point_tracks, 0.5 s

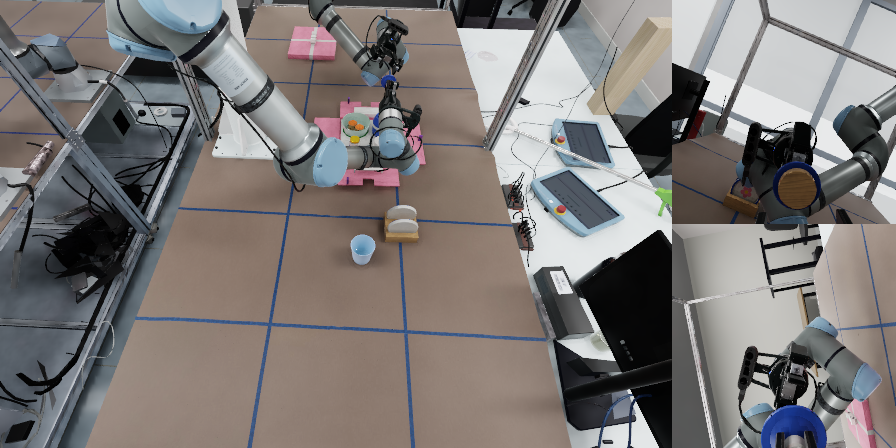R 187 -490 1213, 6 -82 56, -18 55 82, 18. L 193 -577 1272, -5 82 -57, -90 -28 -32, 54. Camera 1004, 0 -56 -83
0: (389.9, 107.0, 1.145)
1: (390.6, 80.7, 1.197)
2: (387.3, 90.2, 1.229)
10: (386.9, 51.0, 1.340)
11: (379.3, 64.0, 1.260)
12: (396.5, 72.5, 1.284)

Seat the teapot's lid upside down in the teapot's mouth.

0: (390.1, 106.4, 1.144)
1: (390.0, 82.4, 1.204)
2: (388.3, 87.4, 1.220)
10: (386.9, 51.0, 1.340)
11: (379.4, 64.0, 1.260)
12: (396.4, 72.5, 1.284)
